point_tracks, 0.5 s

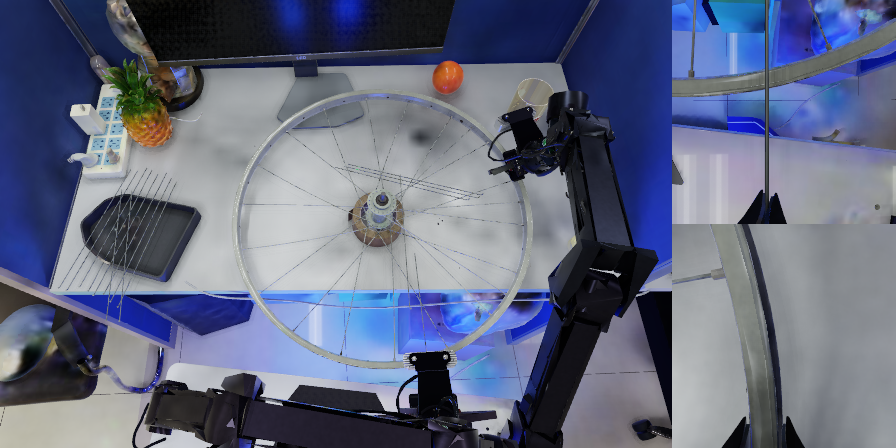R 366 -119 925, -11 6 99, 94 -32 12, 13. L 157 286 723, 13 -1 99, 99 -10 -13, 1. Camera 886, -2 -41 -91
0: (543.6, 154.9, 0.806)
1: (503.6, 169.6, 0.923)
2: (517.8, 164.8, 0.927)
10: (439.4, 433.7, 0.604)
11: (438.6, 398.3, 0.722)
12: (425.6, 398.8, 0.724)

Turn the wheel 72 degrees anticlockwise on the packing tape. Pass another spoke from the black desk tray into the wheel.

0: (543.7, 154.9, 0.806)
1: (506.5, 168.6, 0.924)
2: (515.0, 165.7, 0.926)
10: (439.8, 385.9, 0.640)
11: (432.3, 357.0, 0.759)
12: (420.6, 357.3, 0.760)
